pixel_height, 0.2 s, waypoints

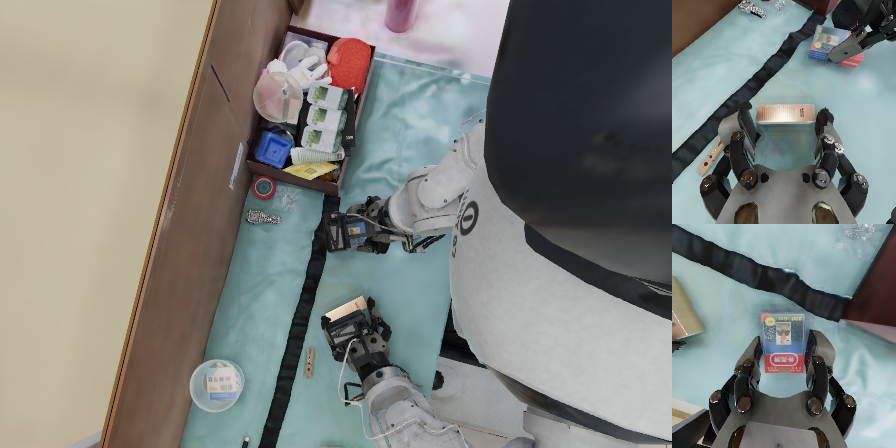R 45 1126 163, -46 88 -7, -15 1 99, 61. L 22 1117 8, -36 55 75, 90 0 44, 80. Camera 1148, 0 99 16, 100 0 0

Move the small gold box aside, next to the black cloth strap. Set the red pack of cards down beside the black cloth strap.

R359232023500500500527 L348313032501500501528
